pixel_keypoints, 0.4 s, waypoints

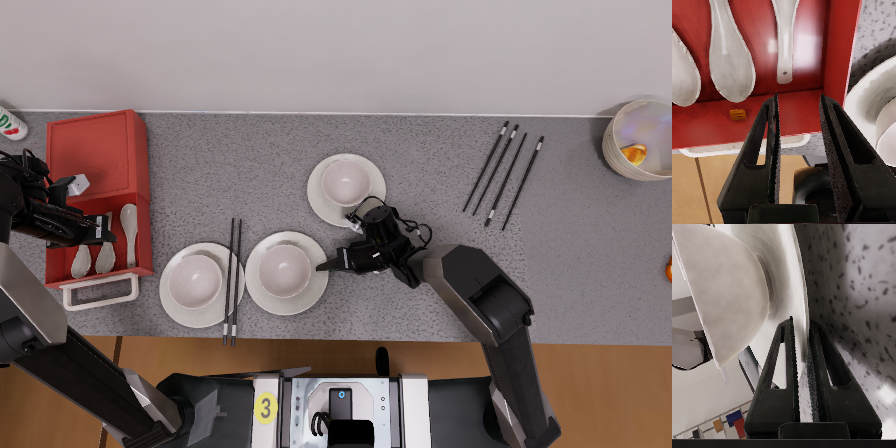R -27 97 829, -87 24 43, 48 20 86, 7. L -456 32 745, 10 26 96, 99 -16 -6, 28. Camera 843, 1 -28 -96

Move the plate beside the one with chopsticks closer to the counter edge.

R538549499485565502490566495 L222502502280522502260527501
